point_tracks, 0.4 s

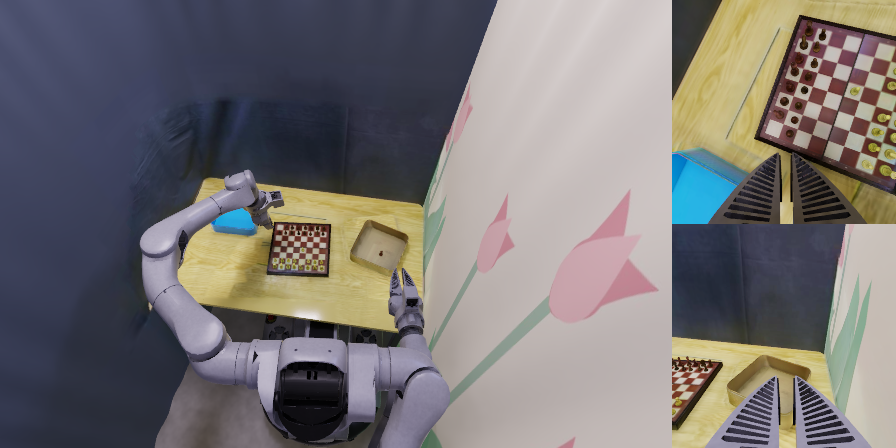R 209 161 1243, 0 -60 80, 100 -1 0, 16. L -256 4 1468, 10 38 92, 30 87 -40, 11. Camera 1333, 3 -55 -83
0: (404.9, 300.5, 1.146)
1: (394.0, 272.8, 1.243)
2: (405.0, 272.8, 1.243)
10: (261.5, 212.3, 1.358)
11: (271.2, 228.5, 1.462)
12: (269.4, 221.6, 1.474)

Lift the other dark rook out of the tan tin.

0: (399.2, 286.8, 1.214)
1: (386.9, 269.1, 1.325)
2: (397.4, 269.0, 1.327)
10: (261.5, 212.3, 1.358)
11: (271.3, 228.8, 1.461)
12: (269.2, 221.3, 1.475)
